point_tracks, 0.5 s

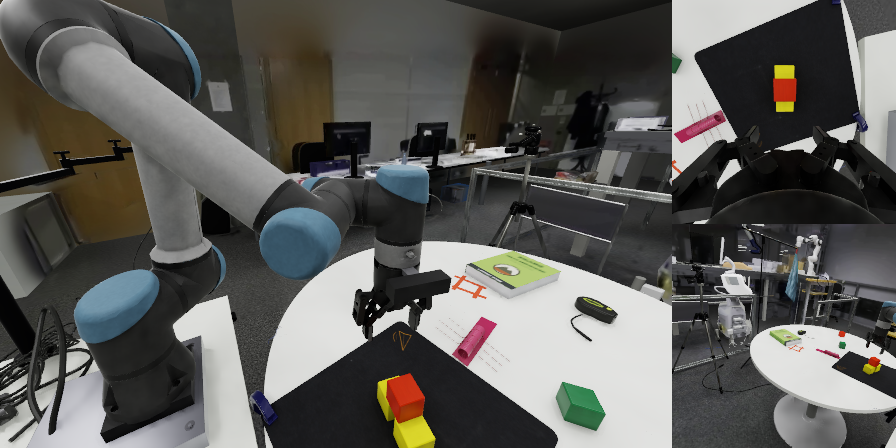R 104 200 474, 2 93 37, -96 12 -25, 85. Camera 541, -3 -93 -37
0: (395.4, 275.7, 0.430)
1: (415.6, 323.9, 0.487)
2: (365.3, 336.2, 0.461)

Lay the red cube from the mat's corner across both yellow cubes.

0: (395.7, 274.3, 0.429)
1: (416.2, 322.8, 0.485)
2: (365.9, 335.2, 0.460)
